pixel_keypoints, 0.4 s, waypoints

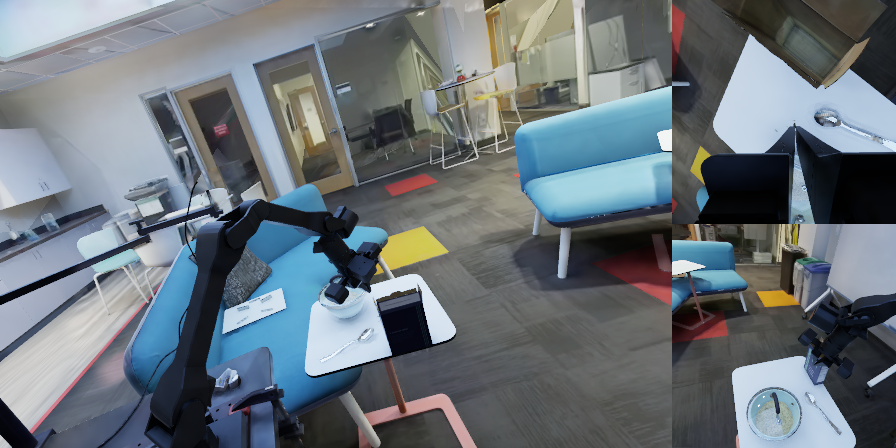R 83 173 872, 55 71 44, -60 70 -39, 0. Camera 623, -29 -90 -33

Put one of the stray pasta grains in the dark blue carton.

R510530456541573447539582439
